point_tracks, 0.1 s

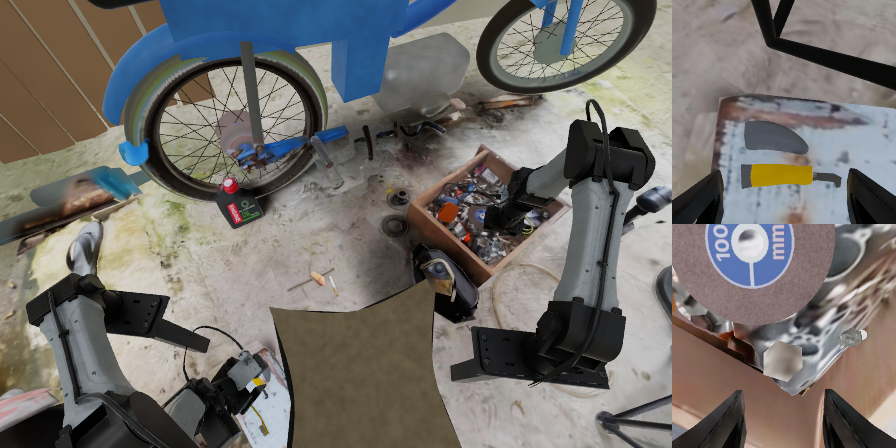R 494 19 955, 7 39 92, 94 29 -20, 44. L -218 401 795, 38 14 92, 71 59 -38, 70. Camera 1030, -3 -50 -87
0: (510.3, 214.0, 0.845)
1: (482.4, 227.1, 0.962)
2: (503.5, 233.2, 0.949)
10: (219.5, 394.4, 0.685)
11: (263.6, 390.7, 0.778)
12: (242.7, 363.9, 0.812)

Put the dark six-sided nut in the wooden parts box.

0: (519.7, 201.1, 0.803)
1: (489.8, 215.2, 0.921)
2: (511.7, 221.3, 0.908)
10: (219.5, 394.5, 0.685)
11: (263.6, 390.8, 0.778)
12: (242.6, 363.8, 0.812)
